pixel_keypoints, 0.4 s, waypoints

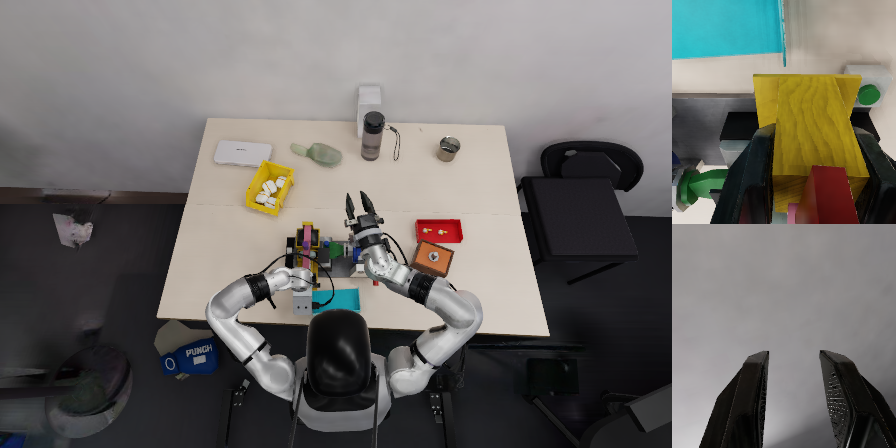R 44 -65 771, -26 -89 36, -96 19 -22, 29. L -88 171 987, 0 22 98, -100 -1 1, 32. Camera 1058, -2 -41 -91

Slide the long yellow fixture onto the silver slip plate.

R534529500530455501508461499 L466573508467578507474578507
